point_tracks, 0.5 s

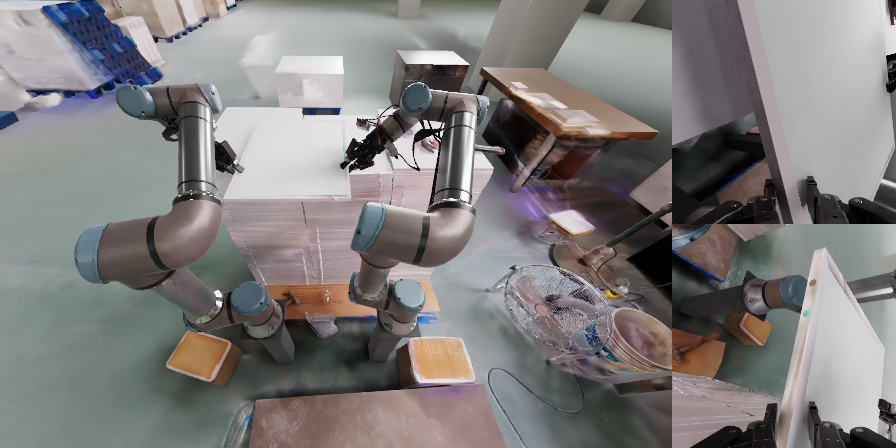R 35 -199 819, -76 58 29, -56 -36 -75, 28. L -336 -181 795, 68 62 39, 67 -31 -67, 29. Camera 567, 1 -66 -75
0: (373.5, 144.5, 0.785)
1: (349.5, 171.1, 0.837)
2: (342.4, 163.8, 0.802)
10: (206.3, 145.0, 0.749)
11: (240.6, 167.9, 0.779)
12: (235.2, 174.5, 0.812)

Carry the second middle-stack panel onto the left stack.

0: (360.8, 144.5, 0.785)
1: (335.4, 169.0, 0.827)
2: (332.2, 165.9, 0.812)
10: (193.2, 144.6, 0.748)
11: (226.6, 169.5, 0.788)
12: (224.5, 172.2, 0.802)
